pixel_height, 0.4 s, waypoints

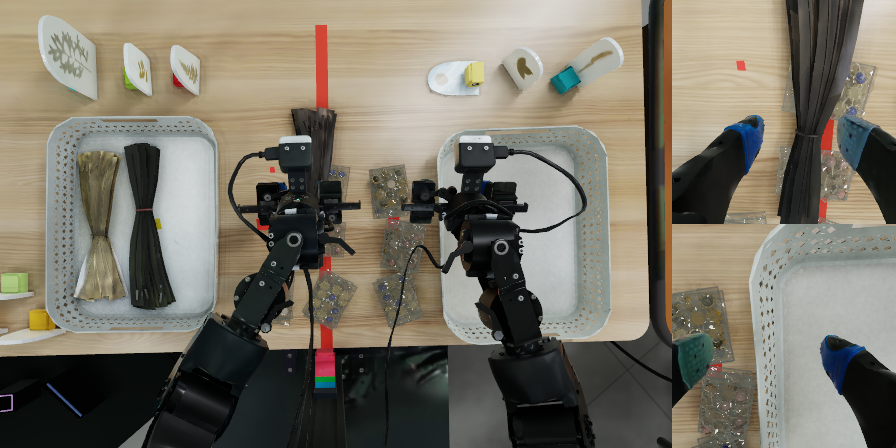R 182 756 55, 0 91 41, 100 0 -1, 68. L -40 778 52, -1 93 37, 100 0 4, 48. Camera 855, 1 100 0, 100 -1 0

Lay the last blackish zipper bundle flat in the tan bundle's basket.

R452186099500500500502 L314187072500500500501
